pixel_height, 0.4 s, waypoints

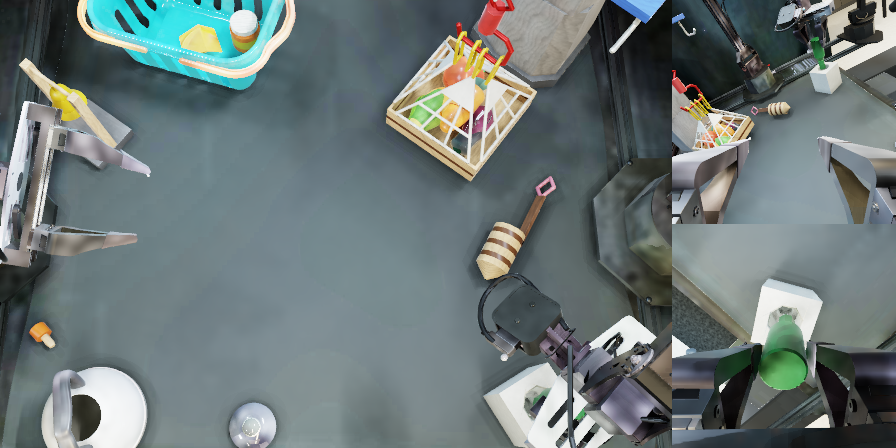R 235 676 19, -1 100 -1, 71 1 71, 34. L -197 591 202, 95 28 -12, -23 38 -90, 57. Camera 848, 0 96 29, 100 0 0

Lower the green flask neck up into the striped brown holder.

R580394223499501498466 L144205257523507494501
